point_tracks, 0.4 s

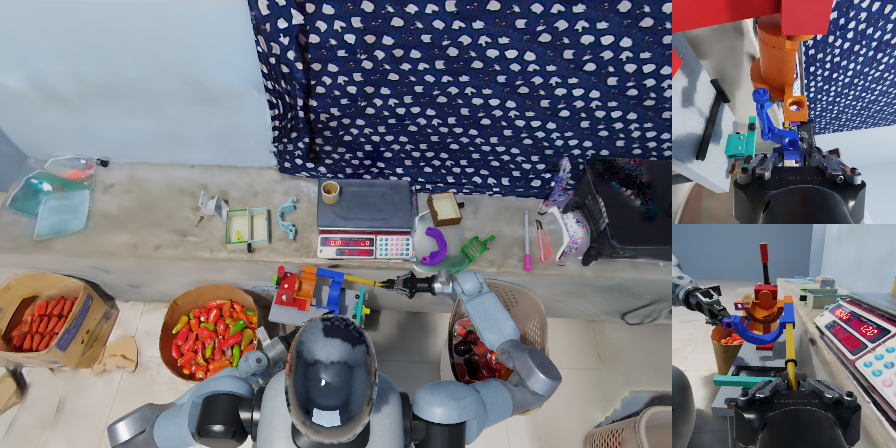R 157 212 1401, -92 5 39, 16 -86 48, 11. L -15 295 1331, 80 -47 38, 16 -44 -88, 22. Camera 1334, 0 -52 -85
0: (415.4, 285.1, 1.354)
1: (380.7, 288.9, 1.393)
2: (381.6, 280.6, 1.408)
10: (301.3, 333.8, 1.285)
11: (332.3, 311.3, 1.312)
12: (330.4, 314.5, 1.349)

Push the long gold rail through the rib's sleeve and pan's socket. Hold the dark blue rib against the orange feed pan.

0: (412.0, 284.1, 1.352)
1: (377.4, 286.3, 1.395)
2: (378.1, 281.0, 1.404)
10: (301.3, 333.8, 1.285)
11: (331.8, 312.2, 1.322)
12: (330.9, 313.6, 1.339)
